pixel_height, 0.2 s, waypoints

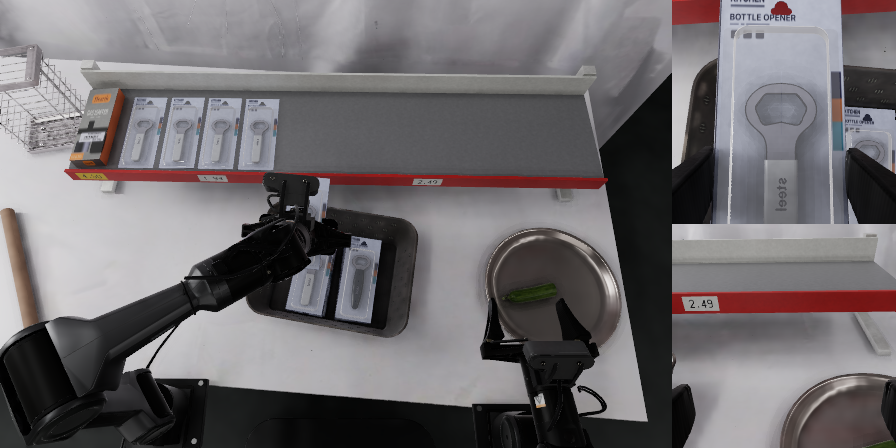R 289 701 162, 1 20 98, 100 -1 0, 98. L -63 689 290, 5 87 49, 99 0 -11, 67. Camera 881, -1 92 40, 100 1 0

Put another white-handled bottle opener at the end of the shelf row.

R527308179 L303214201499500500494
